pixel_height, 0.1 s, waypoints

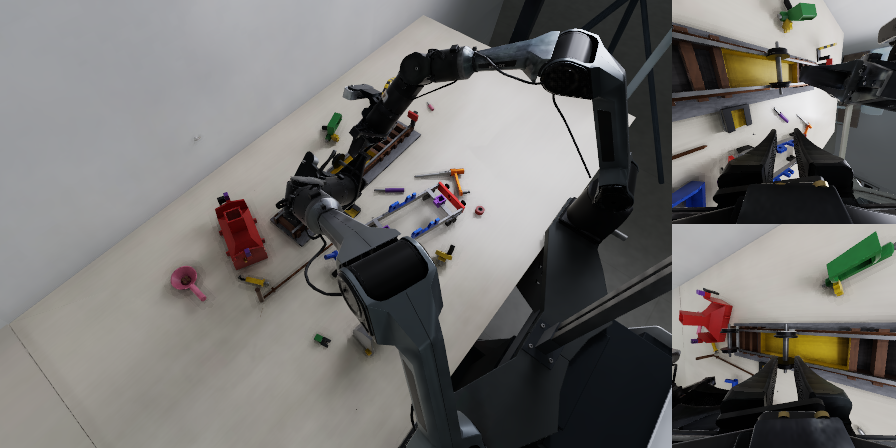R 48 707 628, -51 84 -18, 58 49 65, 23. L 47 691 514, 46 66 60, 48 -75 46, 22. Camera 797, 0 85 52, 100 0 0

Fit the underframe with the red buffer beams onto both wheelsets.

R358150090499499500501 L359186106500501499501
